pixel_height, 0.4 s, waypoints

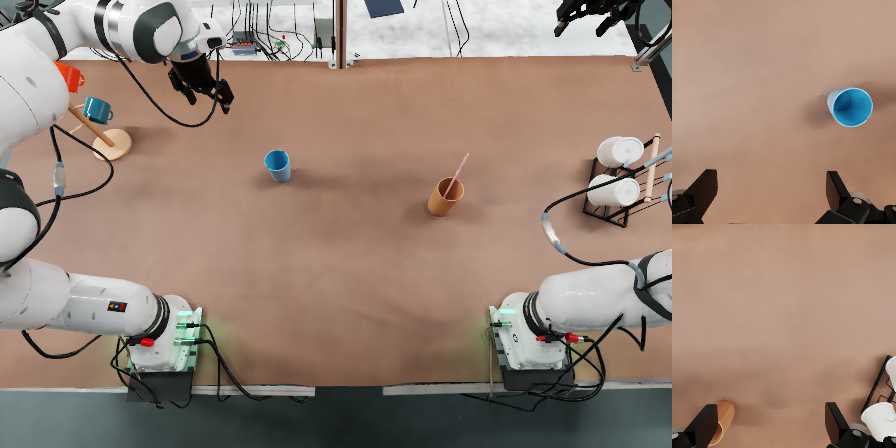R 539 568 673, 0 100 8, 100 0 -1, 89. L -335 711 596, -4 100 -4, 95 2 -30, 89. Camera 1038, -1 93 36, 100 1 0

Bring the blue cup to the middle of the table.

L265141199504529496500
